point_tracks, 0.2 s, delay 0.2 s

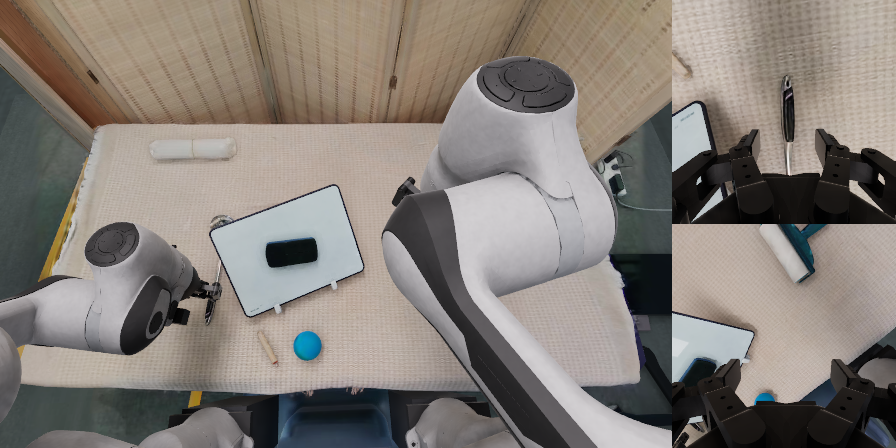R 147 20 571, 2 38 92, 73 62 -27, 80. L -296 153 783, 1 39 92, -99 -11 5, 50. Camera 870, -1 -38 -92
0: (448.9, 203.2, 0.461)
1: (403.6, 216.9, 0.585)
2: (454.3, 256.7, 0.558)
10: (176.9, 280.8, 0.672)
11: (184.2, 292.3, 0.785)
12: (215.6, 296.0, 0.781)

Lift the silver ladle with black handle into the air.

0: (448.9, 203.1, 0.461)
1: (403.5, 216.8, 0.585)
2: (454.4, 256.7, 0.558)
10: (187.0, 284.9, 0.720)
11: (192.5, 295.1, 0.833)
12: (222.1, 298.7, 0.829)
